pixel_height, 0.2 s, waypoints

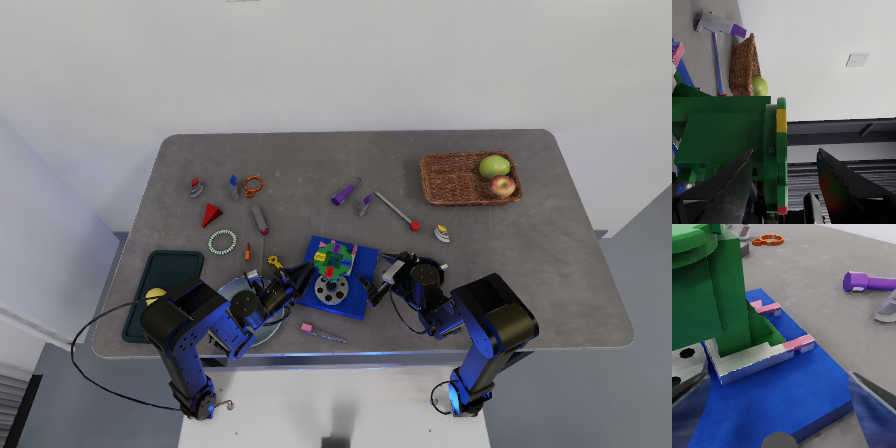R 71 919 444, -67 33 66, 70 -1 71, 84. L -85 845 407, 72 -2 69, -2 -100 0, 38. Camera 986, -2 85 53, 100 3 0

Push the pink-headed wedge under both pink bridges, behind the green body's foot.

R372267067500500500501 L303276131500500509502
